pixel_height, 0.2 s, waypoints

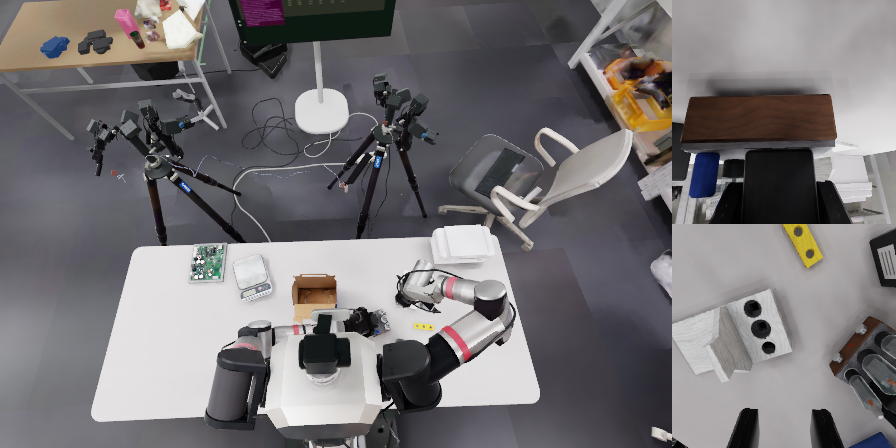R 259 1274 276, 0 100 0, -63 0 -77, 30. L 133 1362 193, 67 70 24, -34 0 94, 42. Camera 1442, -1 91 42, 100 1 0

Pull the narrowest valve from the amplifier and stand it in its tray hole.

R400301169500515500500 L373320077500500499458
